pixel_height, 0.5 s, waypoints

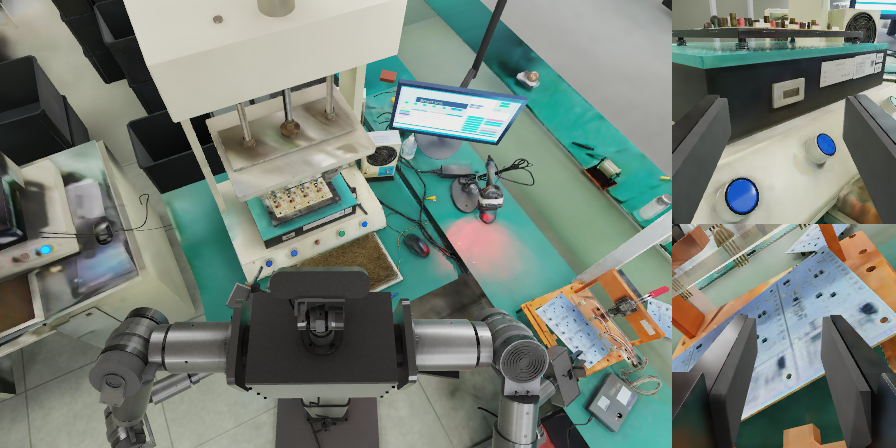R 778 1275 226, 83 25 50, 33 51 -80, 23. L -226 1288 513, 35 -7 93, 94 0 -35, 40. Camera 1401, 1 88 48, 100 -1 0

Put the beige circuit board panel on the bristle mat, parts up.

R574357112564523540499 L267272114500500500499
